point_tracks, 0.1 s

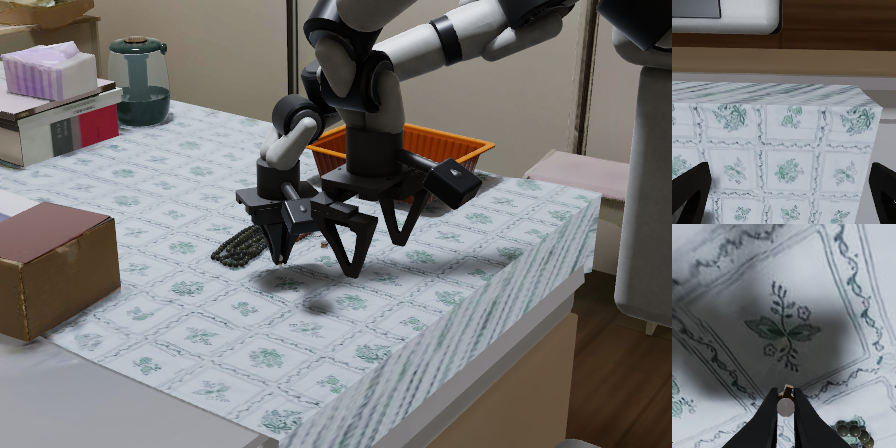R -76 42 1406, -1 92 38, -92 14 -36, 9. L 41 27 1066, 2 92 39, -56 33 -76, 89. Camera 616, 0 -92 -39
0: (278.3, 171.6, 1.360)
1: (289.6, 253.5, 1.411)
2: (269.6, 256.8, 1.401)
10: (374.5, 139.1, 1.020)
11: (346.5, 269.9, 1.025)
12: (402.8, 232.5, 1.108)

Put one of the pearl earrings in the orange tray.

0: (277.4, 143.8, 1.351)
1: (288.7, 226.7, 1.403)
2: (270.3, 229.7, 1.394)
10: (374.4, 139.3, 1.020)
11: (346.6, 270.1, 1.025)
12: (402.8, 232.7, 1.108)
